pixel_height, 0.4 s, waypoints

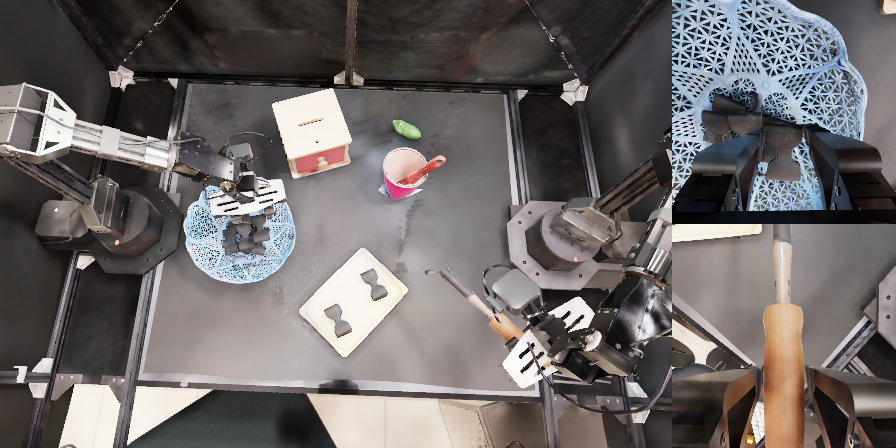R 298 725 55, -5 99 15, 78 -6 63, 29. L -170 905 332, 5 100 0, 97 -4 22, 32. Camera 964, 0 94 33, 100 0 0

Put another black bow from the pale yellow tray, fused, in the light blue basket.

R522340241499501500471 L256221036500500505484
